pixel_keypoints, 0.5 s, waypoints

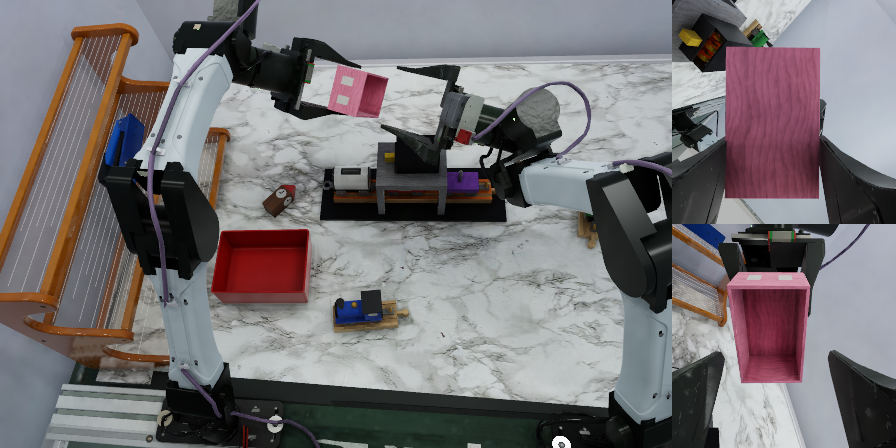R 91 -188 810, -97 -26 -1, 25 -92 -31, 85. L 15 -207 826, 86 8 50, 24 -94 -26, 66. Camera 865, -12 -50 -86

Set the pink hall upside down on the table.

R615339517532358517550258520 L439278508513283515506325501
